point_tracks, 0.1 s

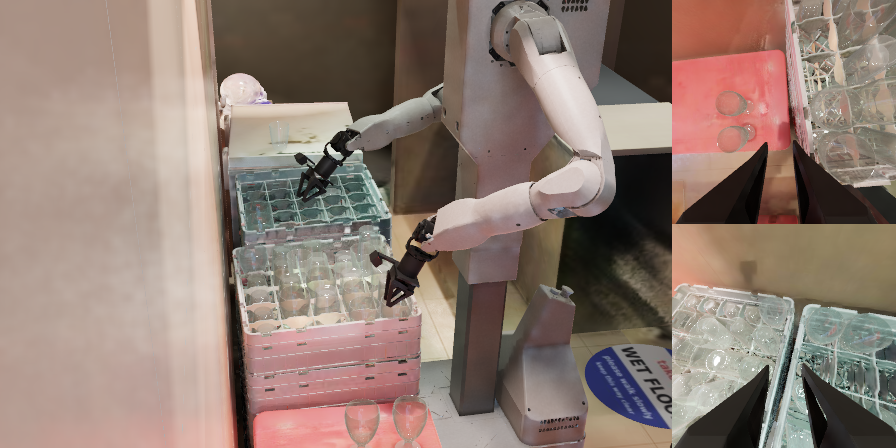R -104 -88 2638, -62 78 2, -41 -35 84, 39. L 140 199 2189, -47 82 32, -4 -38 92, 30. Base. Camera 1381, 0 -89 -45
0: (326.6, 166.4, 2.636)
1: (306.4, 199.2, 2.613)
2: (299.4, 193.3, 2.663)
10: (412.3, 262.9, 2.151)
11: (388.4, 295.5, 2.212)
12: (390.3, 304.3, 2.166)
base: (0.000, 0.000, 0.000)

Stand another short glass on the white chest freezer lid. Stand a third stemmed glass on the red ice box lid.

0: (327.3, 170.5, 2.617)
1: (307.9, 204.0, 2.592)
2: (300.0, 197.9, 2.641)
10: (411.0, 259.0, 2.160)
11: (387.0, 291.2, 2.222)
12: (388.7, 300.3, 2.175)
